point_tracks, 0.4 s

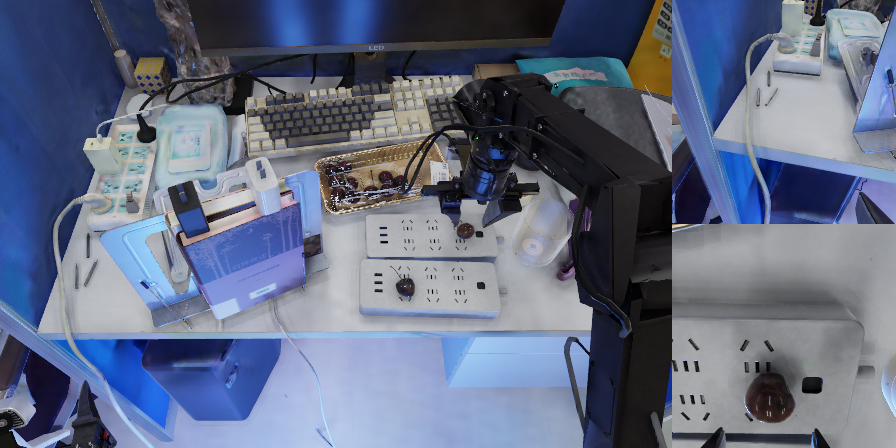R 210 -4 784, 2 58 82, 100 -1 -1, 43. L -343 209 592, -20 -62 76, 98 -19 10, 88. Camera 718, -1 -57 -82
0: (487.7, 170.4, 0.686)
1: (450.0, 221.7, 0.784)
2: (490.4, 221.1, 0.783)
10: (16.9, 507.2, 0.501)
11: (92.7, 390.5, 0.597)
12: (-1.7, 410.8, 0.586)

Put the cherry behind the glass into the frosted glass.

0: (483.8, 179.2, 0.708)
1: (447.5, 227.5, 0.807)
2: (486.6, 227.0, 0.806)
10: (16.9, 507.2, 0.501)
11: (92.6, 390.5, 0.597)
12: (-1.7, 410.9, 0.586)
